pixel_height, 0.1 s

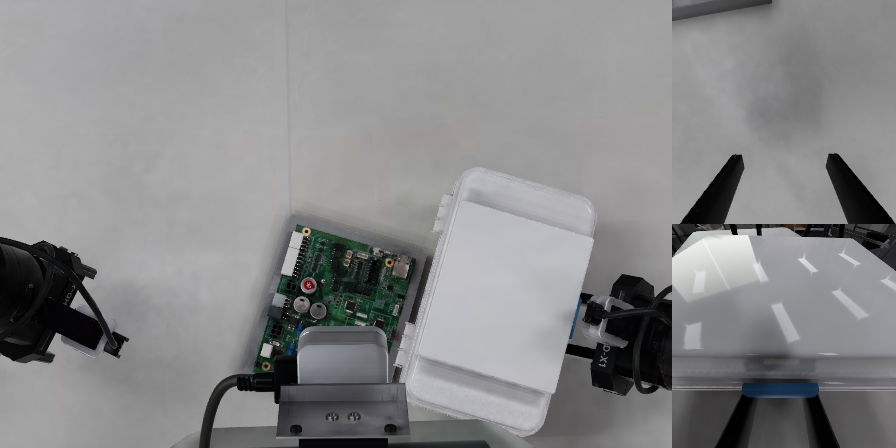R 253 1118 63, -77 59 24, 29 0 96, 43. L -295 1116 76, 24 96 -11, -42 1 -91, 87. Camera 1175, 0 99 15, 100 0 0

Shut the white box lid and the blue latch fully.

R569324055501500505498 L061311059500500500501
